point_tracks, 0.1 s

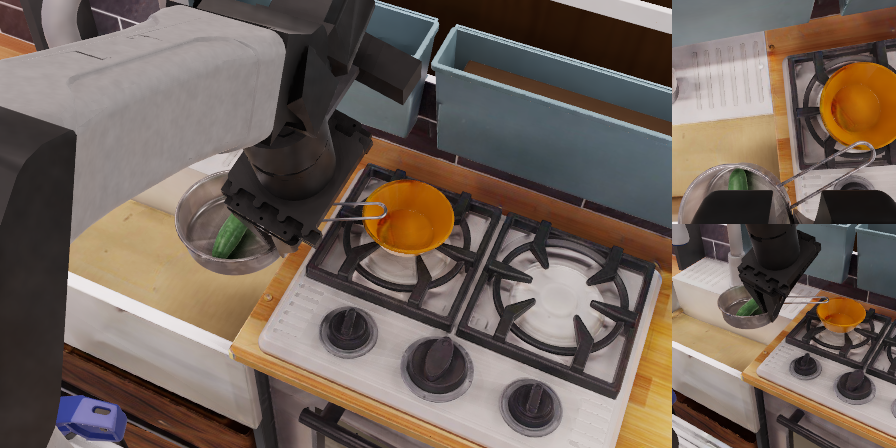R -45 17 668, 8 26 96, 85 49 -20, 5. Camera 613, 0 -60 -80
0: (254.0, 201.1, 0.552)
1: (267.0, 237.2, 0.670)
2: (292.8, 252.6, 0.665)

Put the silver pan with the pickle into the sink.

0: (209.2, 183.1, 0.560)
1: (231.6, 218.0, 0.679)
2: (252.6, 229.3, 0.675)
